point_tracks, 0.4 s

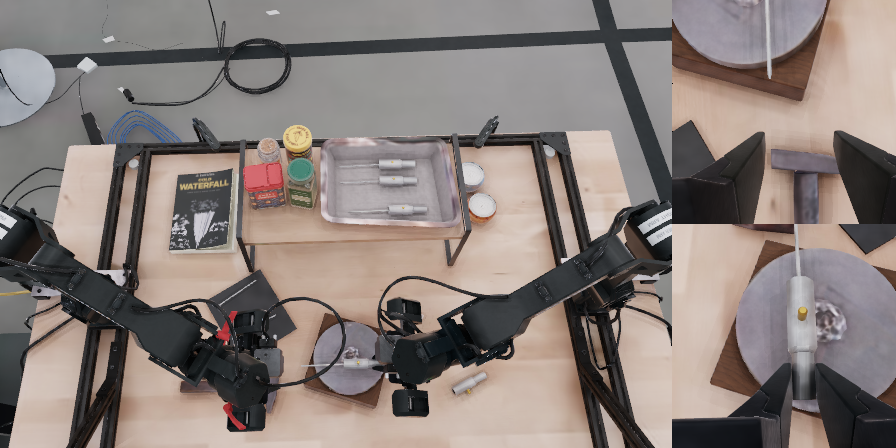R 75 238 936, -59 33 73, -2 -92 40, 12. L -105 256 928, 51 34 79, 1 92 -40, 36. Camera 1046, 0 -42 -91
0: (429.9, 351.4, 0.848)
1: (380.1, 372.0, 0.930)
2: (379.2, 353.3, 0.943)
10: (227.5, 365.1, 0.833)
11: (273.7, 391.9, 0.917)
12: (274.8, 357.8, 0.940)

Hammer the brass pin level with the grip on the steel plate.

0: (407.2, 348.7, 0.871)
1: (360.9, 365.8, 0.956)
2: (360.6, 354.3, 0.964)
10: (172.7, 377.1, 0.888)
11: (230.3, 402.2, 0.958)
12: (232.8, 366.7, 0.982)
